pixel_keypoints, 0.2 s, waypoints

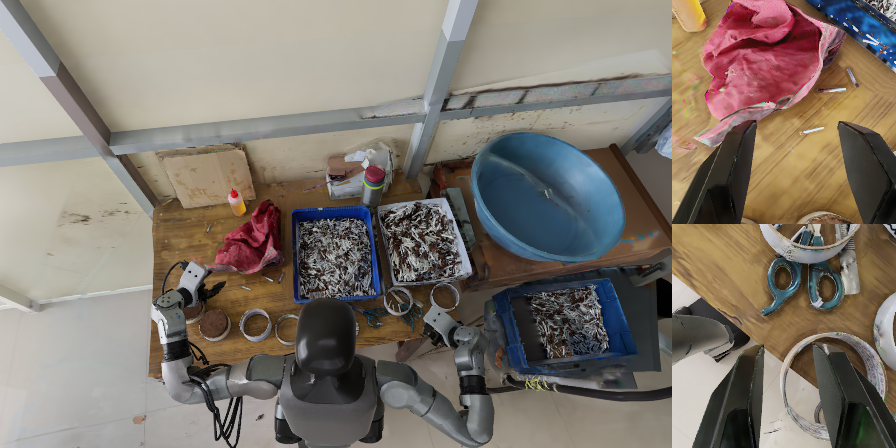R 264 291 1099, -39 6 92, 65 -69 32, 25. L -327 149 1077, 47 -30 83, 81 52 -28, 47. Camera 1166, 2 -48 -88

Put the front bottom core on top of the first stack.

R625671503591671502602649504 L346611500391593499371570501
